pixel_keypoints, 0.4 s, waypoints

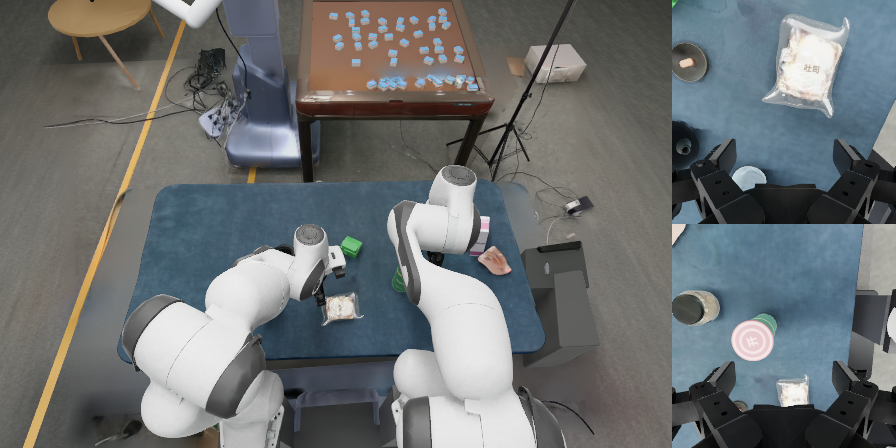R 250 77 1066, 0 54 84, 4 84 -54, 85. L -64 202 1204, -1 54 84, 31 80 -51, 85. Camera 1263, 0 -54 -84

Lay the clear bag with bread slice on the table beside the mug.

R600507500587516502594570498 L507594556507642549504592553
